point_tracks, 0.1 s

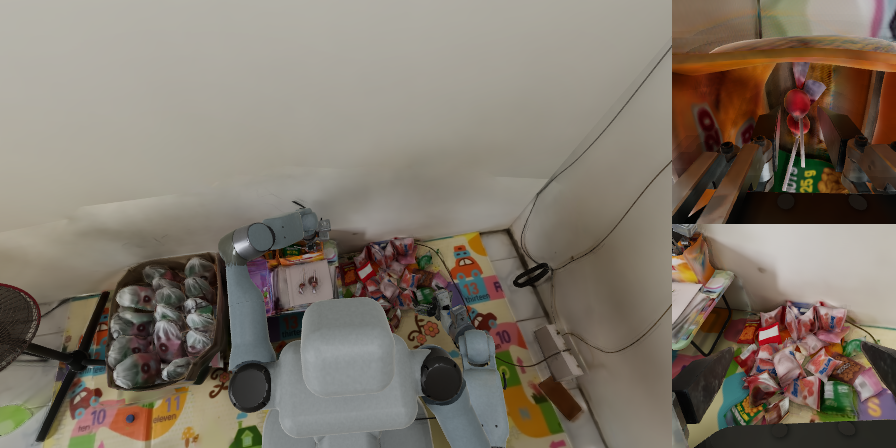R 313 241 1290, -31 -39 87, 92 -35 18, 101. L -105 99 1555, 1 36 93, 17 92 -36, 30. Camera 1635, -1 -48 -88
0: (441.9, 310.6, 1.186)
1: (408.0, 297.2, 1.279)
2: (437.6, 284.4, 1.301)
10: (309.5, 237.7, 1.443)
11: (312.6, 252.2, 1.545)
12: (311.0, 241.3, 1.564)

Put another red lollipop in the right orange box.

10: (309.4, 237.7, 1.443)
11: (312.7, 252.8, 1.544)
12: (310.8, 240.7, 1.565)
